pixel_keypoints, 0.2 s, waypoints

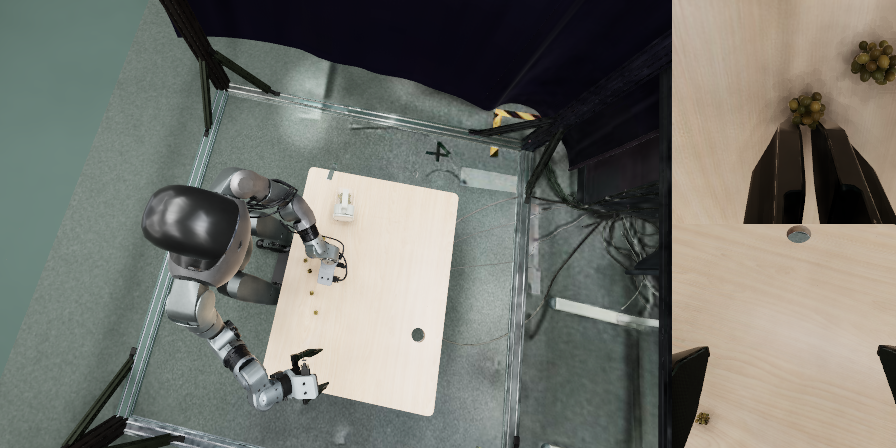R -39 392 759, 78 -6 62, 18 98 -13, 82. L -22 140 1023, -2 29 96, -98 -22 4, 6. Camera 1043, 0 -20 -98

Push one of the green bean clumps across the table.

R447741500 L493557497491570492494572492
